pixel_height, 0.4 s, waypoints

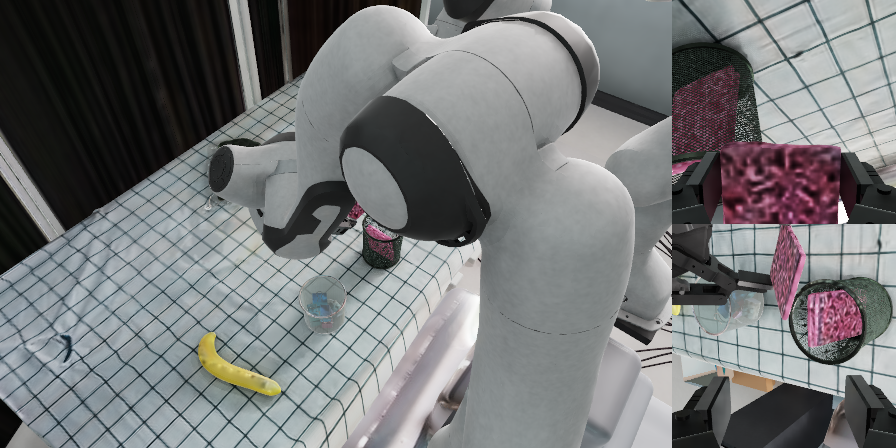R 138 605 706, -35 82 -45, 52 57 64, 55. L 8 746 659, 55 73 40, -45 -14 88, 56. Camera 880, 0 77 64, 100 1 0

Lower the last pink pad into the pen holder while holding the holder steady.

R412143269500500500500 L378209162502457471460
